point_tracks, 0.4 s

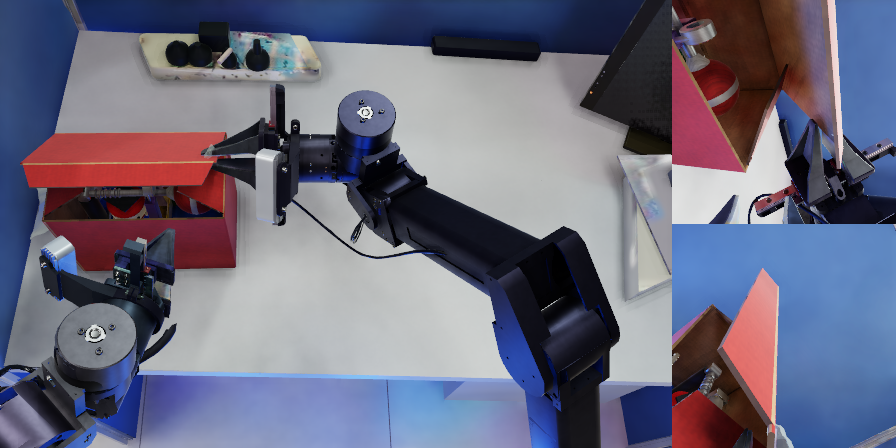R -143 -77 744, -100 0 -6, 3 -89 -46, 11. L -186 24 700, 18 -71 68, 23 -64 -73, 22. Camera 868, 5 -43 -90
0: (316.2, 158.1, 0.751)
1: (213.8, 169.7, 0.751)
2: (212.2, 144.9, 0.737)
10: (121.1, 336.9, 0.619)
11: (166.7, 233.7, 0.685)
12: (165.3, 257.3, 0.716)

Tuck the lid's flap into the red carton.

0: (315.2, 170.3, 0.759)
1: (213.9, 180.3, 0.760)
2: (212.0, 158.6, 0.742)
10: (133.9, 332.4, 0.642)
11: (169.7, 228.1, 0.702)
12: (173.9, 250.8, 0.734)
